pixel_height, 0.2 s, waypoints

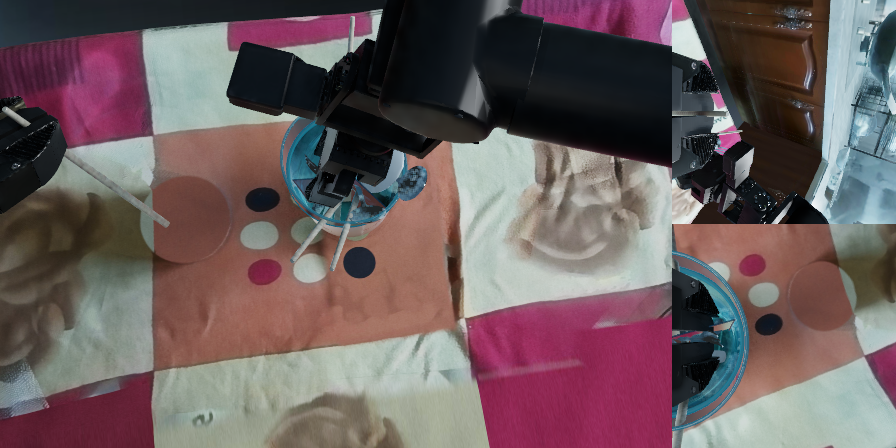R -14 810 274, -27 96 6, 22 0 98, 10. L -223 559 224, 63 31 71, 78 -26 -57, 4. Camera 903, 0 97 26, 100 0 0

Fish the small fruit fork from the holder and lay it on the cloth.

R314161120503500508490 L034127344500500500496
